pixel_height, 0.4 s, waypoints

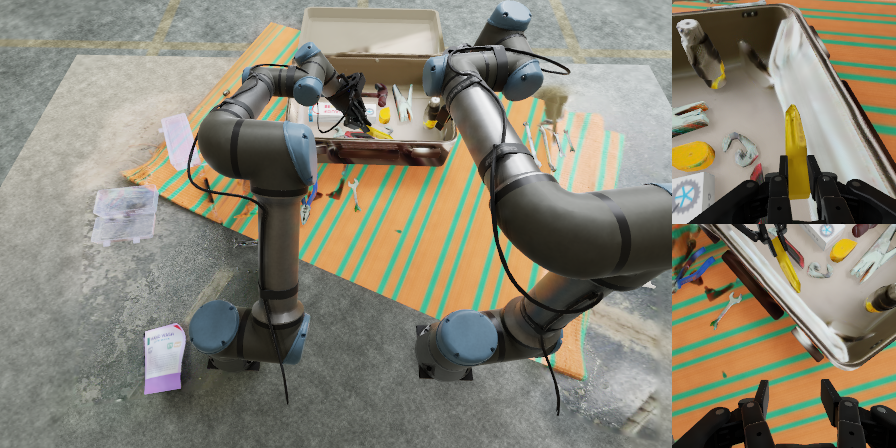R 293 749 726, -18 98 7, 68 7 73, 54. L 91 919 869, 62 77 -19, -27 -2 -96, 21. Camera 1034, -1 88 48, 100 1 0

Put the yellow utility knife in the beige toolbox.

R445121286500500500501 L370137060500522494479
